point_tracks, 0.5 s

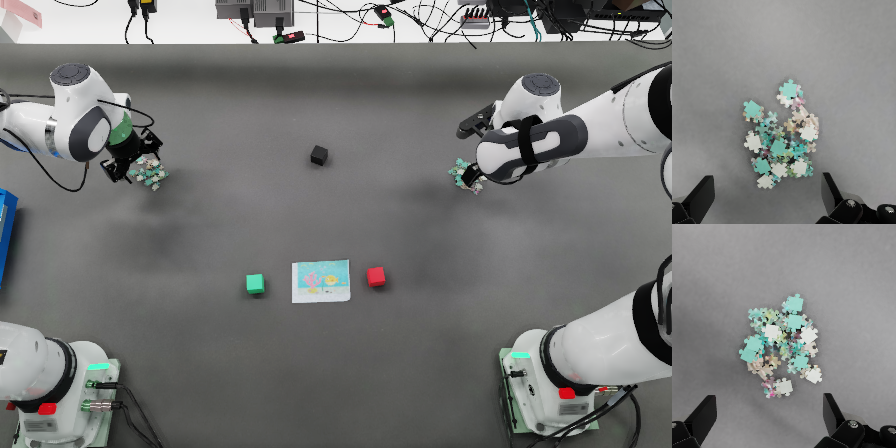R 379 -126 1111, -1 38 92, 82 -53 23, 88. L -504 -141 1108, -2 40 92, 66 -68 31, 89. Camera 1024, 2 -40 -92
0: (496.3, 151.5, 1.000)
1: (464.5, 186.8, 1.098)
2: (494.8, 166.0, 1.123)
10: (124.1, 144.3, 0.997)
11: (160.5, 157.2, 1.125)
12: (127.2, 184.0, 1.090)

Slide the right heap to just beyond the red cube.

0: (483.9, 148.4, 1.046)
1: (455.7, 184.3, 1.141)
2: (482.5, 161.9, 1.171)
10: (125.5, 142.0, 1.038)
11: (161.1, 155.3, 1.165)
12: (128.0, 180.1, 1.132)
